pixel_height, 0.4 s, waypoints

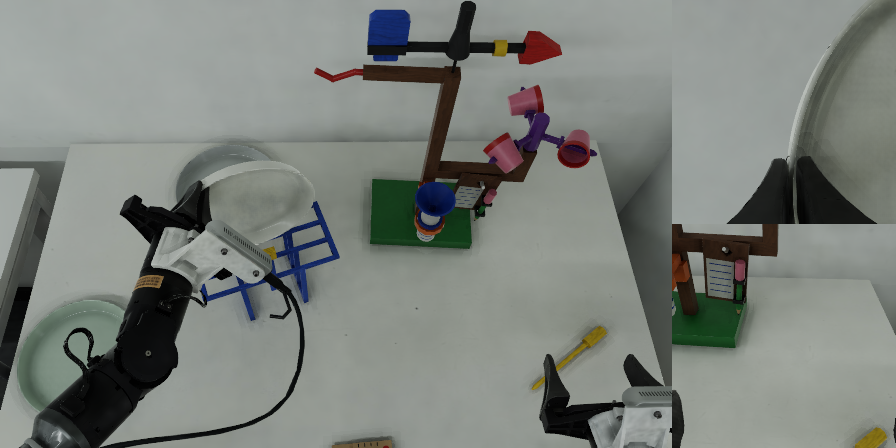R 299 700 204, 1 34 94, 100 -2 -1, 87. L -166 603 386, 12 16 98, 64 75 -20, 2. Camera 912, 0 87 50, 100 0 0

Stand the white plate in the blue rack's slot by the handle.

R590369212500500500501 L203189309501501502498
